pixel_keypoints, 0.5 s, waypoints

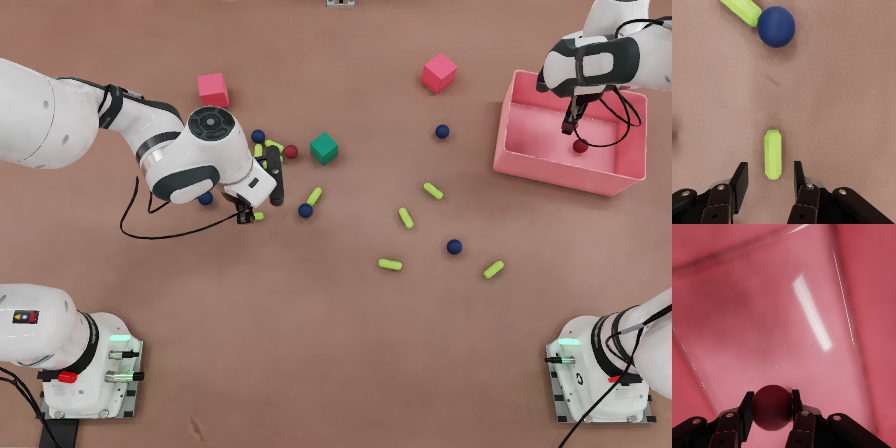R 552 -235 1092, 17 45 88, 51 -80 31, 35. L -198 -35 1056, 0 36 93, 13 93 -35, 42. Camera 1032, 0 -36 -93

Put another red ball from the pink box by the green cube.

R733270409714335425720325414 L403443500414494501413461499
